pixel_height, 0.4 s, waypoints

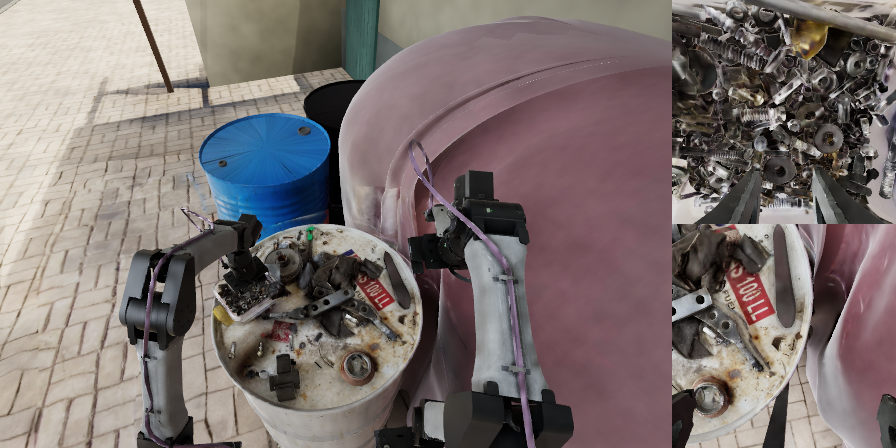R 199 536 415, -6 90 44, 100 2 9, 90. L -247 784 504, 1 100 1, 75 -1 66, 26. Camera 834, -1 72 70, 100 2 0

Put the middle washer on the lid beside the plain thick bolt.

R436260298500500500501 L253295037495501501501
